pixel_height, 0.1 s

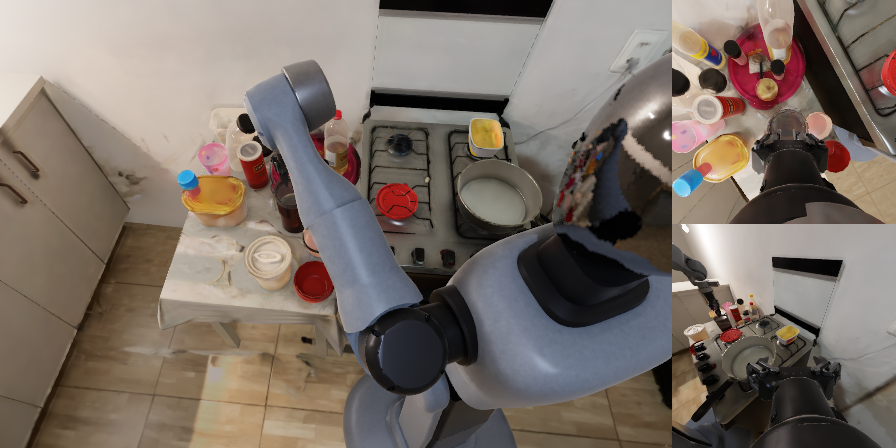R 618 730 653, -54 59 60, 74 -1 67, 102. L -125 920 690, -1 100 2, 81 1 -59, 28. Camera 1113, 0 85 52, 100 0 0

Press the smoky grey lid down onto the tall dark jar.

L292190185498500499499
